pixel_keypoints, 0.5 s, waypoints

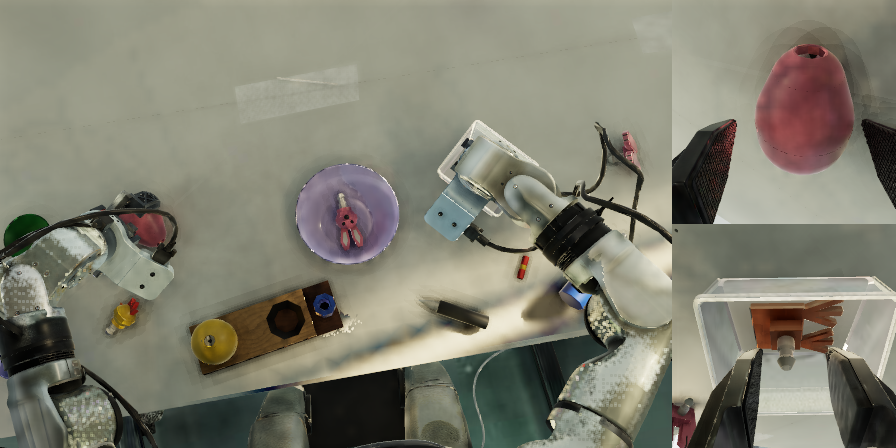R 194 -67 815, 20 -5 98, -78 -62 13, 36. L -255 -1 800, 10 -23 97, -67 71 23, 68. Camera 822, 0 -22 -98

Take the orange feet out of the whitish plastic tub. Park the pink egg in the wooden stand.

R652422531665443527635408527 L263530524286530520325463523
